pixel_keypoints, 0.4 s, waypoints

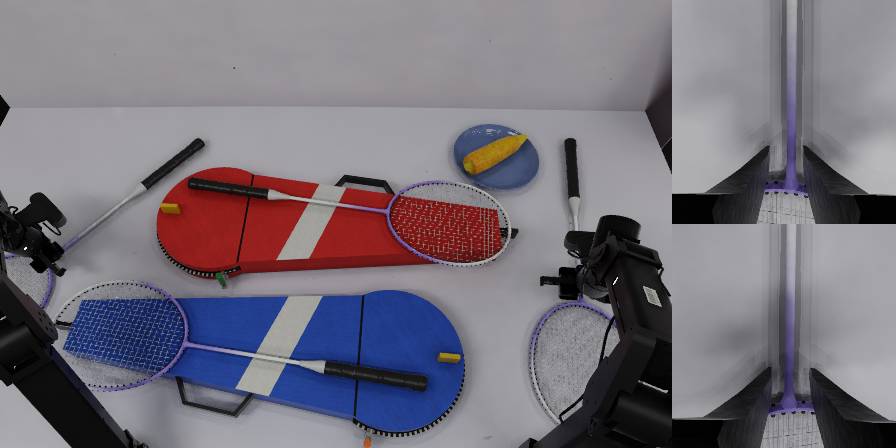R 479 134 930, 24 34 91, 96 5 -28, 29. L -577 59 975, -2 27 96, 74 65 -16, 29. Camera 880, 0 -52 -85

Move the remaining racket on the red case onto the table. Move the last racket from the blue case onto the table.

R767556436734580445767584443 L168505429217544437198516439
